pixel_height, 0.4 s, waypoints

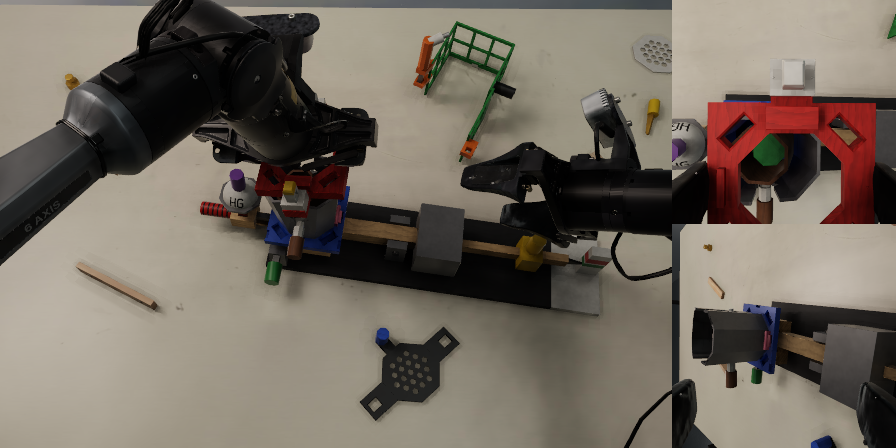R 168 540 301, -75 57 34, 60 80 -2, 90. L -25 508 332, 22 93 29, 97 -18 -14, 88. Camera 705, 1 90 44, 100 -1 0

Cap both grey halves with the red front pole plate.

R495196165500500500499 L301147203502500500459
